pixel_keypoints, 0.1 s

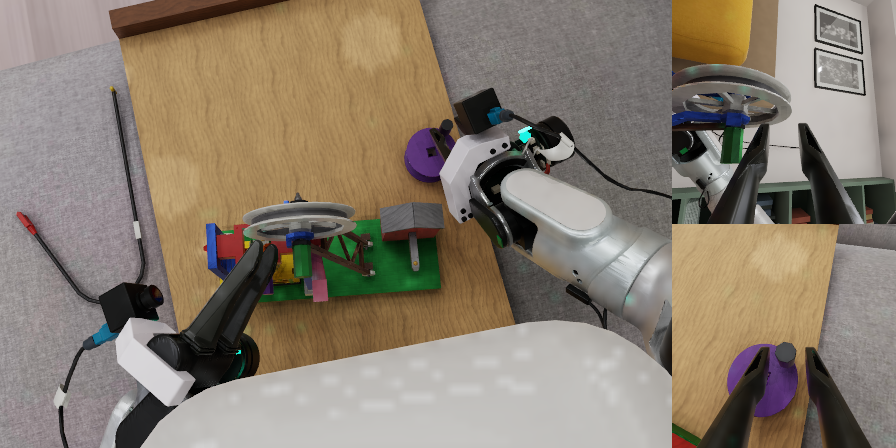R 118 -97 748, -34 -54 77, 89 -44 8, 23. L -54 25 524, 54 -84 -6, -34 -15 -93, 19. Camera 781, 0 -20 -98

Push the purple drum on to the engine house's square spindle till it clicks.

R672446503592376503632346503 L341754500413546496438556504
